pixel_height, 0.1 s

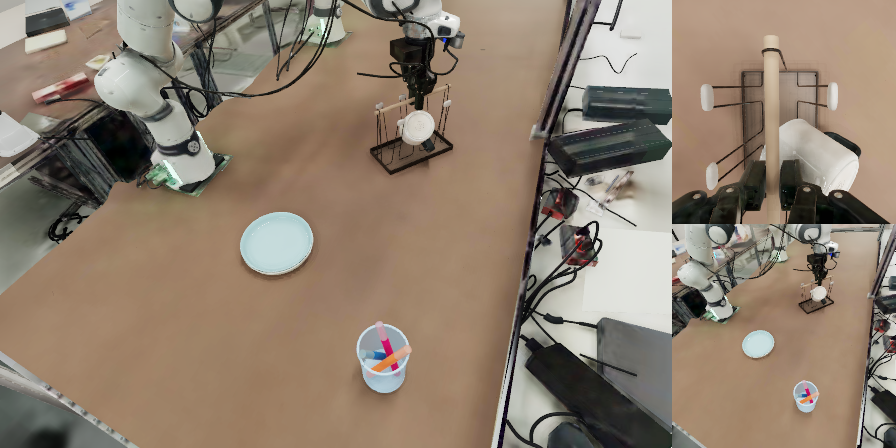R 163 569 933, 0 100 0, 44 0 -90, 11. Camera 738, -8 75 66, 99 11 0

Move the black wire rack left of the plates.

R418101170500500500489
